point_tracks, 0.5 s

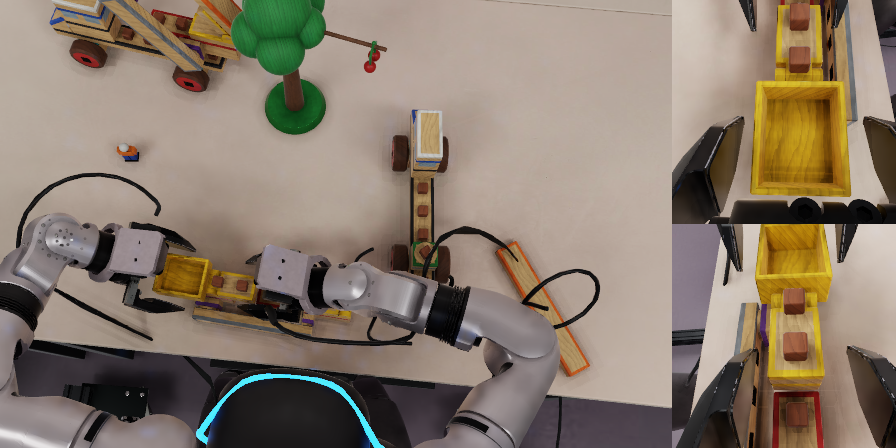R -112 79 862, -86 2 51, 15 -95 29, 52. L -196 68 855, 70 31 64, -17 95 -26, 73. Camera 917, 0 -27 -96
0: (328.4, 287.7, 0.801)
1: (243.9, 312.6, 0.852)
2: (254.4, 258.0, 0.873)
10: (94.9, 251.0, 0.778)
11: (173.8, 313.0, 0.843)
12: (190.8, 242.8, 0.867)

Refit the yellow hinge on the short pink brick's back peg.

0: (328.4, 287.7, 0.801)
1: (243.8, 312.9, 0.852)
2: (254.5, 257.7, 0.873)
10: (106.2, 254.1, 0.788)
11: (182.7, 315.9, 0.853)
12: (200.0, 245.5, 0.878)
